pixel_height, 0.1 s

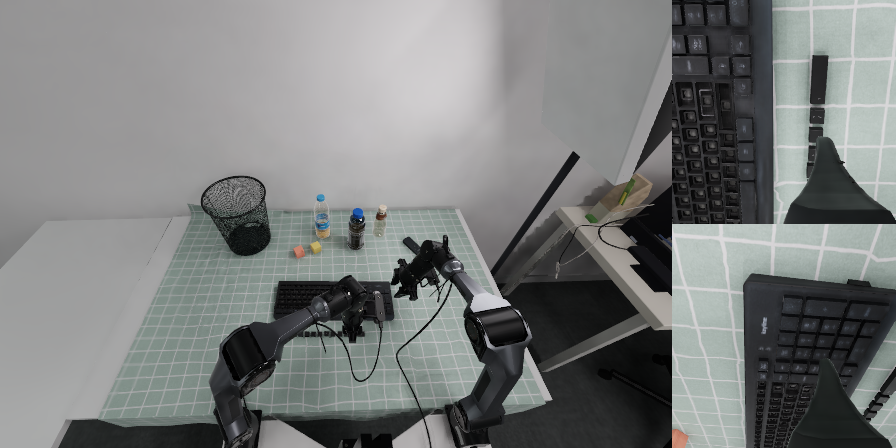R 199 805 436, -33 94 -1, 12 3 -99, 39. L 46 792 312, 6 100 5, -1 5 -100, 40. Camera 918, 0 74 67, 100 0 0

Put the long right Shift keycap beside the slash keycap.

done
